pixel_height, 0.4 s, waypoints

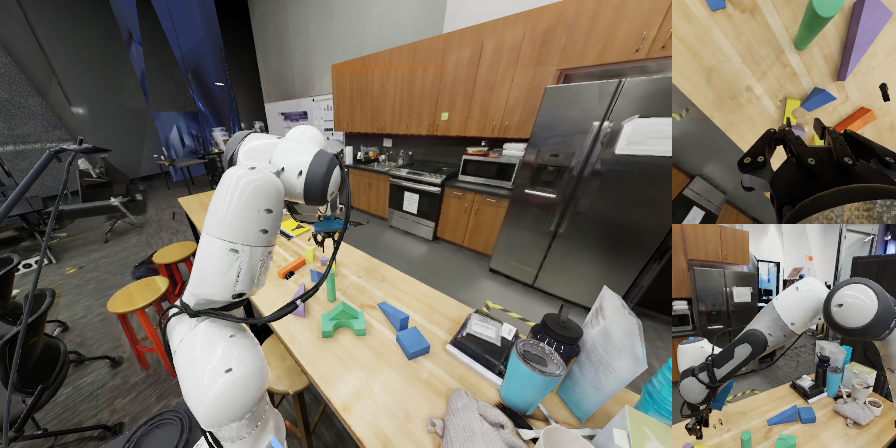R -60 542 855, -2 100 2, -99 -2 -14, 44. Camera 688, -2 44 90, 100 5 0

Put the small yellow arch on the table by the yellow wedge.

R332255103498512498501
